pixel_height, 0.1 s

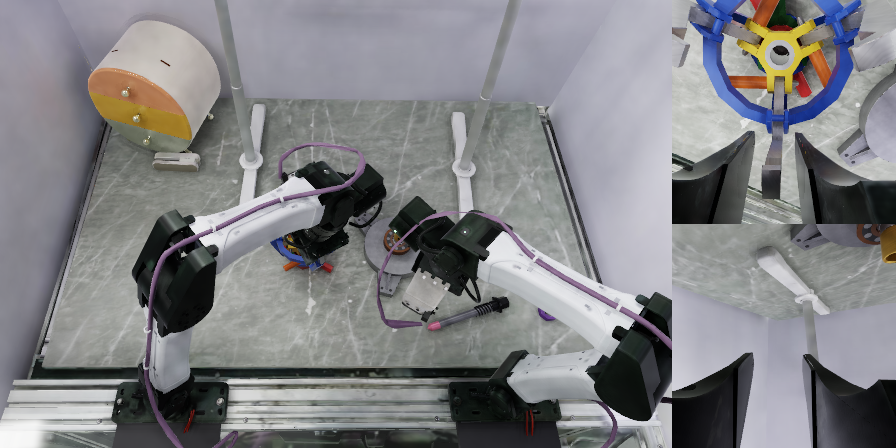R 250 779 431, 25 86 46, -87 -2 50, 41. L -8 833 429, -21 93 31, 85 2 53, 34. Camera 954, 3 86 51, 100 -4 0

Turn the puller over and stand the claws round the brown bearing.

R457239175500500500501 L318250124501499498501
